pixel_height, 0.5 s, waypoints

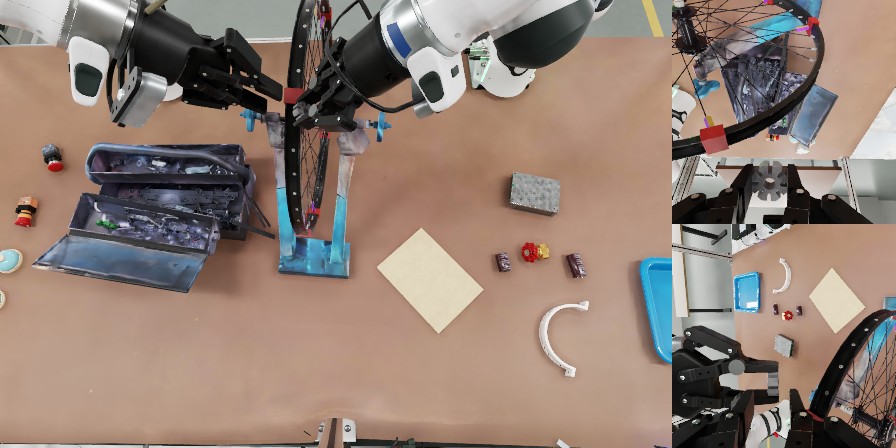R -101 450 337, 74 67 0, -67 74 -1, 34. L -49 486 340, -67 74 0, 1 0 -100, 31. Camera 1062, -1 94 33, 100 1 0

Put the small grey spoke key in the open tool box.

R291109583501500501501 L307111576500500501469
